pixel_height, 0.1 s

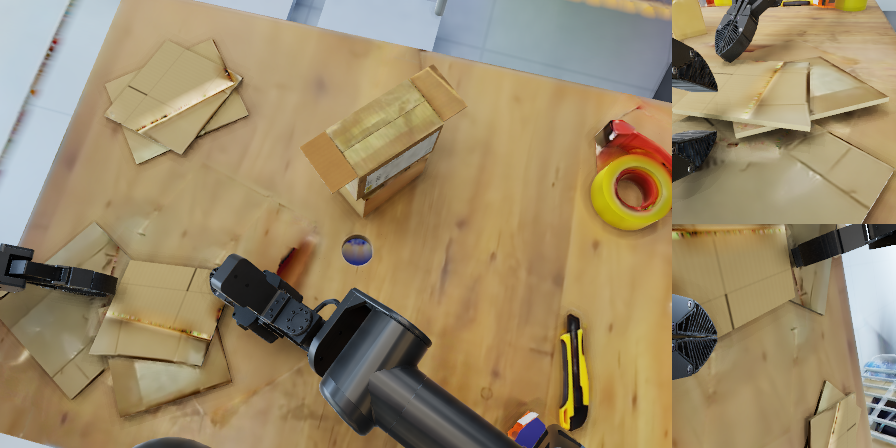R -177 877 166, -64 64 43, 55 0 83, 0. L -350 866 151, 79 61 -8, -61 79 5, 36. Camera 906, 0 96 28, 100 0 0

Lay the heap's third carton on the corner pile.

R221279025500500500500 L113287035500500500501
